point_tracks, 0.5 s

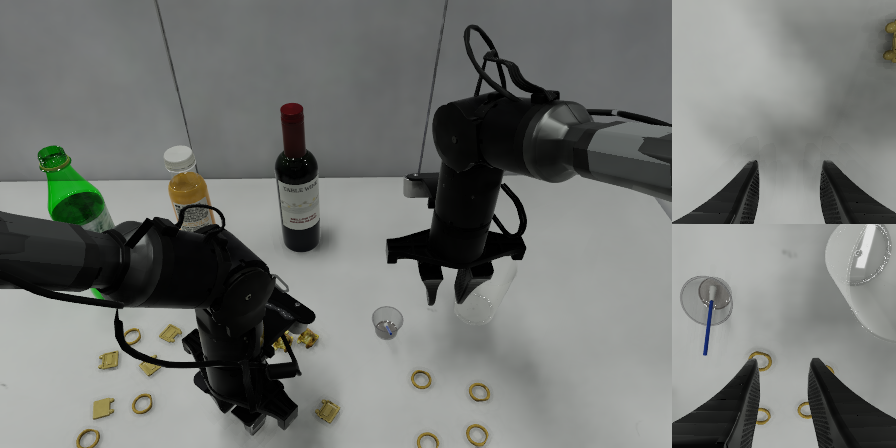R 128 77 570, 1 73 68, 100 -2 1, 26. L -103 206 539, -5 76 65, 80 42 -43, 34. Camera 561, 0 -72 -69
0: (462.8, 213.1, 0.489)
1: (425.8, 290.3, 0.570)
2: (465.1, 289.5, 0.571)
10: (234.4, 344.9, 0.462)
11: (260.9, 424.7, 0.528)
12: (226.1, 396.2, 0.551)

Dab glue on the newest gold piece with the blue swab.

0: (394.5, 258.3, 0.513)
1: (368.9, 326.1, 0.595)
2: (406.4, 326.3, 0.594)
10: (57.8, 359.0, 0.444)
11: (114.2, 436.1, 0.513)
12: (83.4, 407.9, 0.536)
